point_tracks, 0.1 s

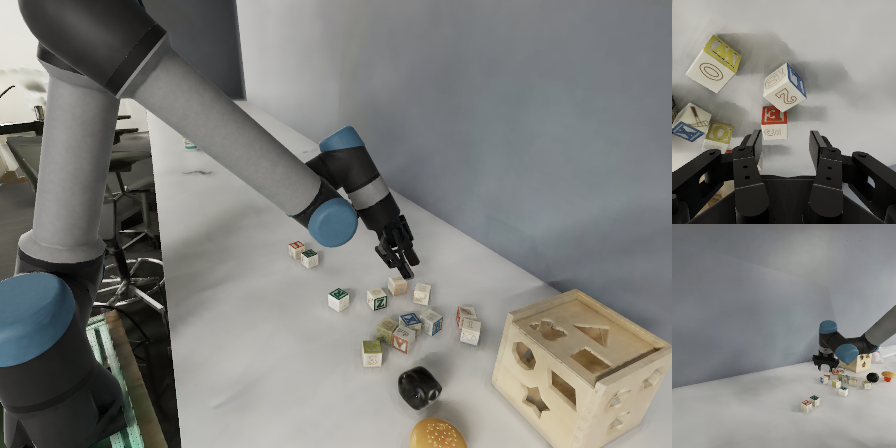R 150 84 775, 50 84 22, 39 -45 80, 44. Camera 495, 0 -89 -45
0: (381.3, 215.5, 0.748)
1: (405.4, 273.6, 0.749)
2: (412.8, 256.8, 0.801)

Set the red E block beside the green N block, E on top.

0: (389.1, 220.3, 0.736)
1: (417.0, 278.6, 0.730)
2: (422.9, 261.8, 0.784)
